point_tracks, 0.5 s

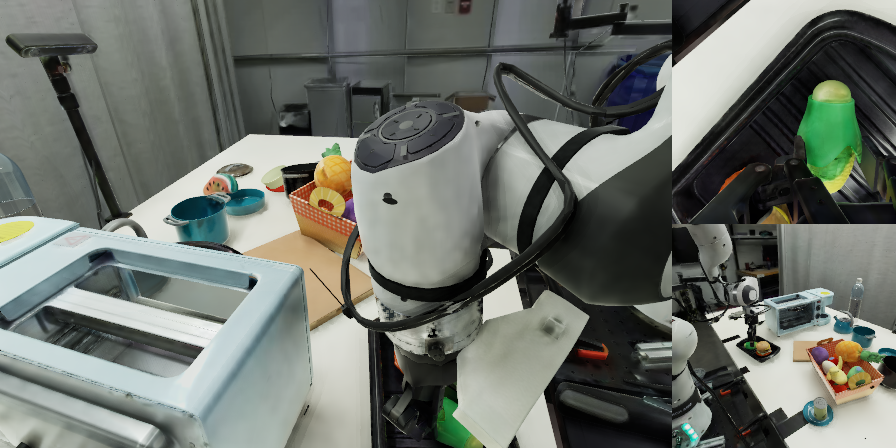R 119 214 427, 22 79 57, -71 53 -46, 42. Camera 431, -4 -87 -49
0: (433.1, 348.7, 0.359)
1: (456.4, 392.8, 0.441)
2: (424.2, 434.4, 0.413)

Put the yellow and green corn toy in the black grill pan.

0: (424.8, 352.8, 0.355)
1: (438.8, 409.3, 0.429)
2: (427.2, 424.3, 0.419)
